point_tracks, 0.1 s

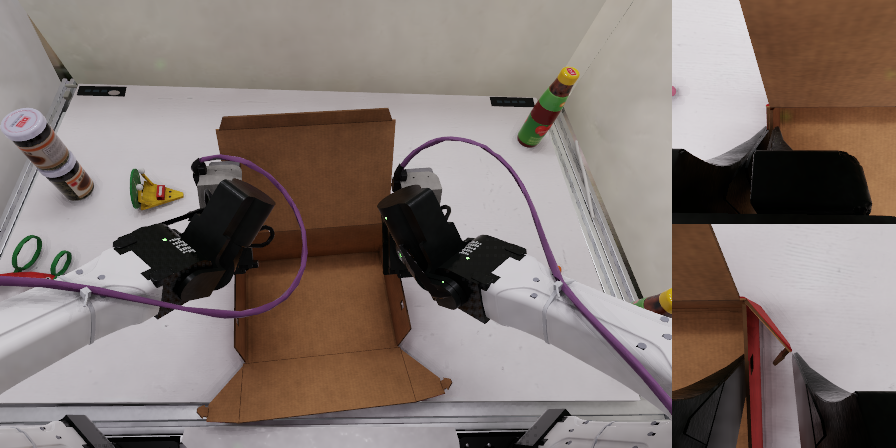R 109 44 693, -8 -24 97, 100 -7 6, 34. L -163 38 666, -10 -24 97, 99 -8 9, 5. Camera 702, 4 -51 -86
0: (421.0, 276.4, 0.576)
1: (385.1, 251.7, 0.691)
2: (417.2, 249.2, 0.694)
10: (222.8, 274.3, 0.550)
11: (242.5, 247.2, 0.667)
12: (226.7, 248.5, 0.665)

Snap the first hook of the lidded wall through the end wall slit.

0: (419.2, 277.5, 0.575)
1: (381.5, 252.8, 0.689)
2: (413.0, 250.2, 0.694)
10: (222.8, 274.3, 0.550)
11: (241.0, 247.3, 0.667)
12: (228.3, 248.3, 0.665)
